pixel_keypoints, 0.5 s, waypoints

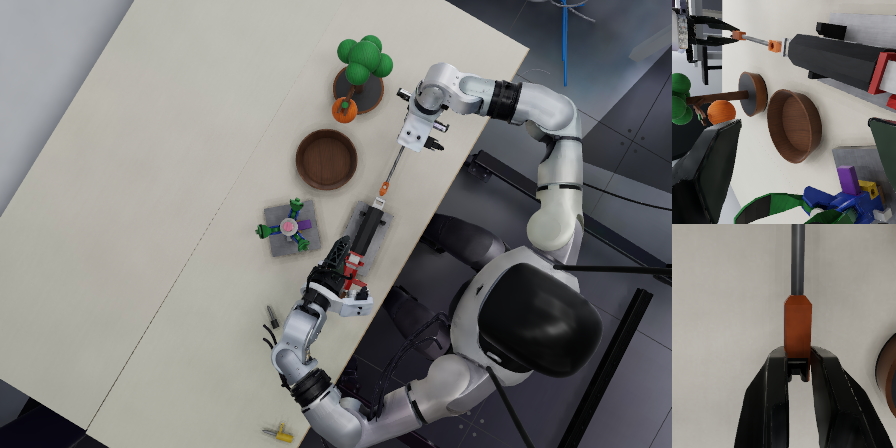R 153 -194 1010, -10 24 97, -90 -44 1, 13. L 13 53 934, 41 -68 60, -12 61 78, 69. Camera 1083, 0 -4 -100

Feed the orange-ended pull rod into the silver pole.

R589325499578369500569362500 L479618500504563502510520497
